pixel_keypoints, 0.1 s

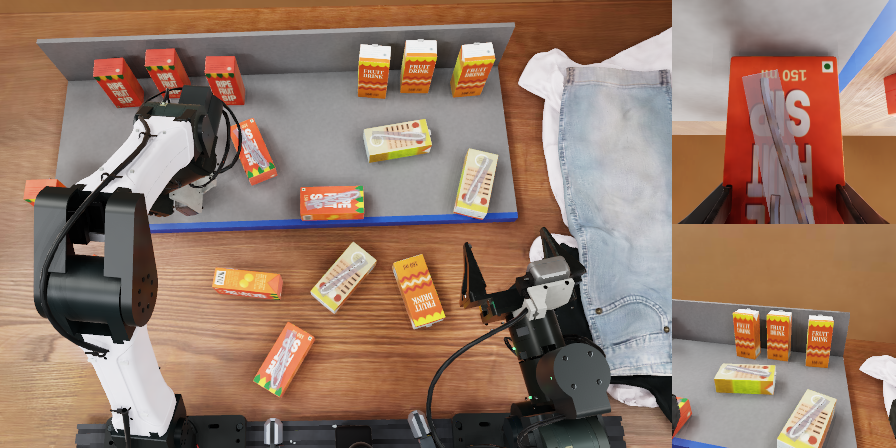R 215 25 726, -20 -92 33, 98 -20 5, 93. L -328 -47 882, -76 23 60, 5 95 -31, 41. Camera 901, -2 -31 -95

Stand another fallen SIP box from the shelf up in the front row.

R699669500626543500712516500 L336420492287475493289425489
